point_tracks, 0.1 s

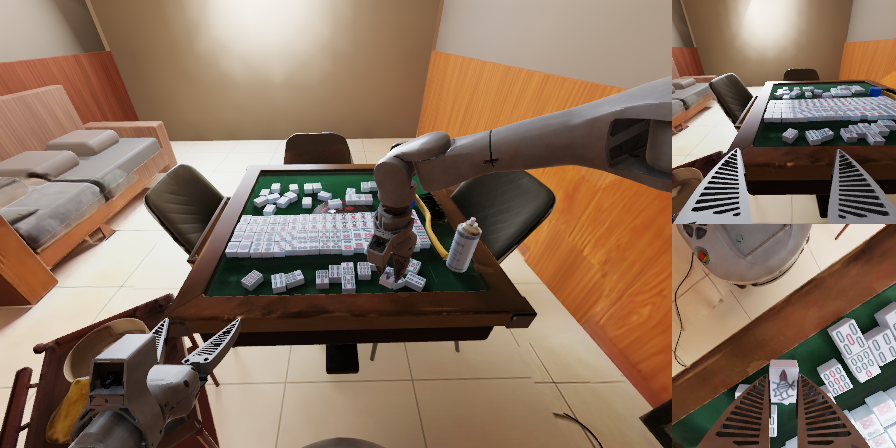R 145 135 729, 9 71 70, -84 -32 43, 34. L -245 186 496, -3 -25 97, 100 1 3, 119. Base. Camera 583, 0 -81 -59
0: (392.1, 244.9, 0.645)
1: (399.3, 278.2, 0.717)
2: (380.5, 270.2, 0.741)
10: (163.1, 377.6, 0.380)
11: (240.1, 325.4, 0.498)
12: (163.4, 325.6, 0.494)
base: (0.000, 0.000, 0.000)

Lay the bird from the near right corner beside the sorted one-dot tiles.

0: (385.3, 245.7, 0.641)
1: (392.4, 278.8, 0.714)
2: (375.8, 271.3, 0.736)
10: (163.2, 377.7, 0.380)
11: (240.1, 325.5, 0.498)
12: (163.5, 325.7, 0.494)
